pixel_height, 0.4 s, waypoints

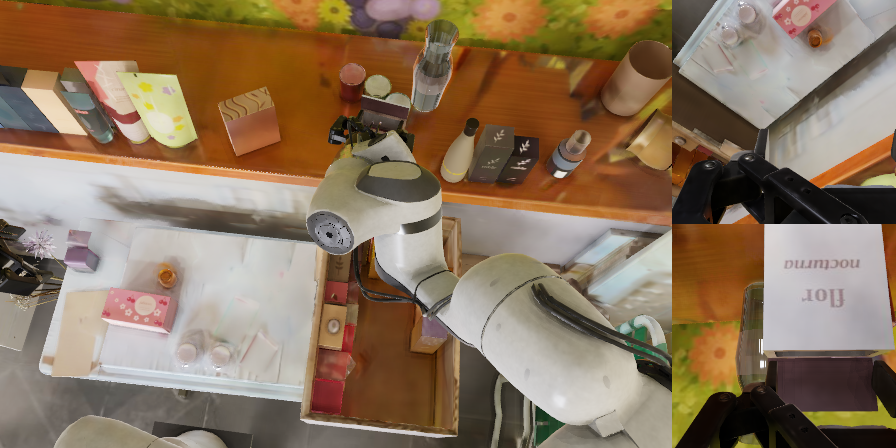R 79 868 544, 25 52 82, -95 -1 30, 70. L -465 831 280, 24 95 20, -62 0 79, 87. Camera 1350, 0 93 37, 100 0 0

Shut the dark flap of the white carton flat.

R384102535464499511490 L035256518500501500499
